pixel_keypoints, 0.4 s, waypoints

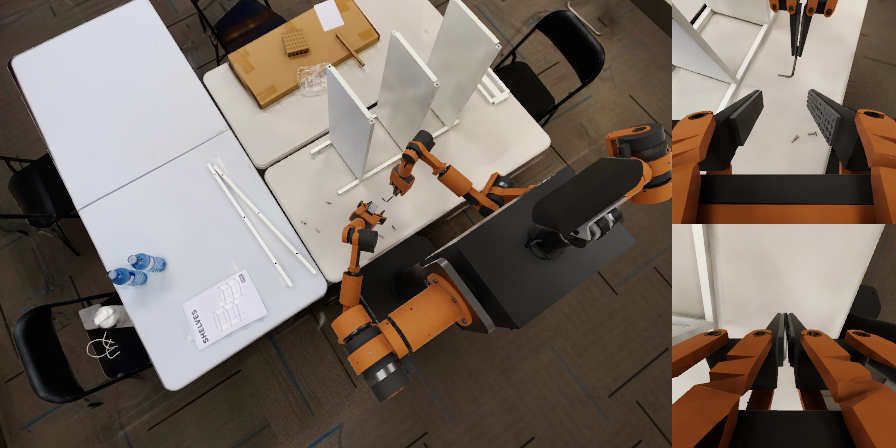R 244 -127 1334, 5 25 97, 66 72 -22, 3. L 155 -60 1279, 38 -28 88, 80 58 -15, 50. Camera 1400, 0 -25 -97

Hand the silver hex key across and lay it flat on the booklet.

R551450480546464481548467483 L532490501547485501535472500
